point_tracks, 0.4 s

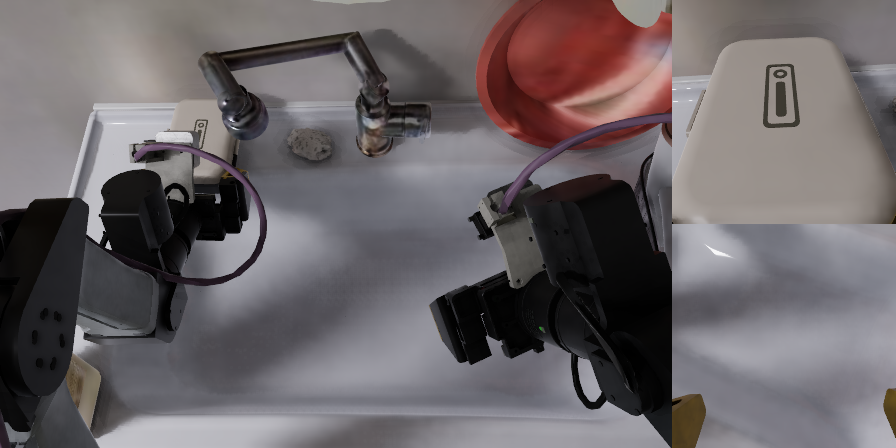R 152 59 596, -21 -6 98, 91 -37 17, 94. L -174 -60 806, 10 -61 79, 99 2 -10, 87. Camera 705, -6 -48 -88
0: (574.2, 312.9, 0.479)
1: (445.9, 312.3, 0.586)
2: (552.8, 264.5, 0.606)
10: (168.3, 236.3, 0.711)
11: (238.8, 176.8, 0.800)
12: (155.9, 175.6, 0.811)

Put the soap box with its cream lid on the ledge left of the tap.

0: (573.5, 327.1, 0.462)
1: (458.0, 290.2, 0.579)
2: (583.7, 271.2, 0.579)
10: (173.9, 223.6, 0.734)
11: (223.4, 165.5, 0.825)
12: (173.4, 166.3, 0.830)
